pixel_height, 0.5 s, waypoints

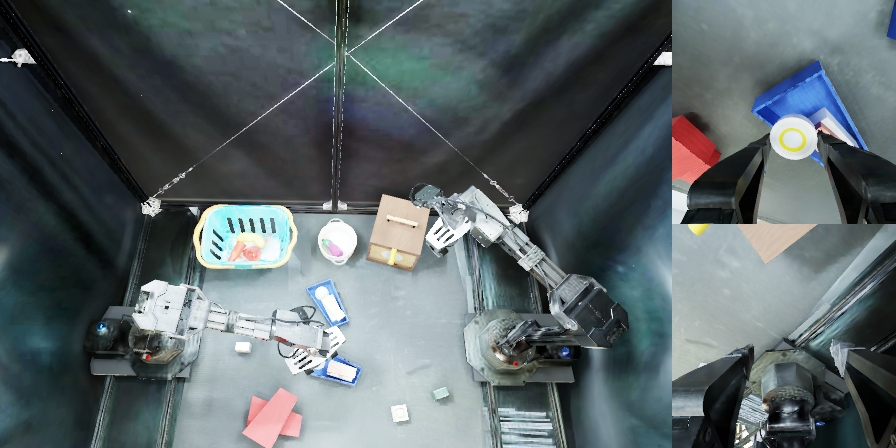R 296 999 426, 3 100 -2, 76 -1 65, 61. L -27 1181 165, 1 100 -4, 83 1 55, 37. Camera 1252, 1 90 43, 100 -2 0

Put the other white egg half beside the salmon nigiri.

R447245252500500500501 L319363050494499494493
